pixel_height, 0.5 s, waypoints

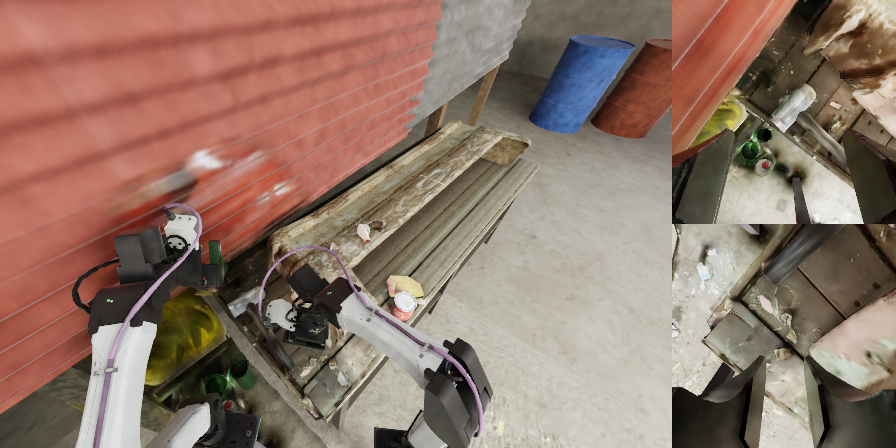R -61 713 276, -47 88 -3, -1 3 100, 31. L -306 546 390, 8 53 84, 100 0 -10, 87. Camera 869, 1 71 70, 100 -1 0

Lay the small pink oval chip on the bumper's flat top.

R308367058502455503499 L206265323500500500501
